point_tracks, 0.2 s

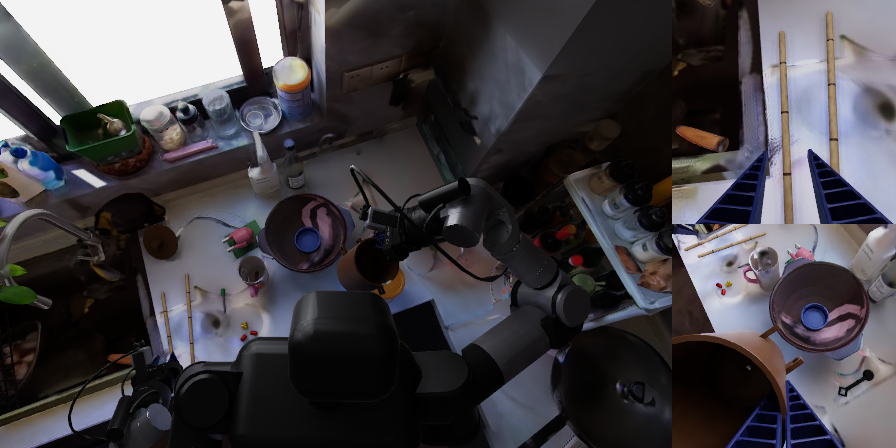R 83 43 978, -61 23 76, 14 -91 39, 5. L -469 362 1138, -20 -35 92, 96 -26 11, 38. Camera 1263, 2 -34 -94
0: (409.3, 231.3, 0.888)
1: (370.7, 247.2, 0.973)
2: (371.9, 237.2, 0.983)
10: (156.4, 386.9, 1.028)
11: (175.8, 352.8, 1.141)
12: (154.4, 359.0, 1.135)

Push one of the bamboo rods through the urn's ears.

0: (409.3, 231.3, 0.887)
1: (370.8, 246.1, 0.974)
2: (371.8, 238.3, 0.982)
10: (159.1, 386.4, 1.046)
11: (177.7, 353.0, 1.160)
12: (157.1, 359.1, 1.153)
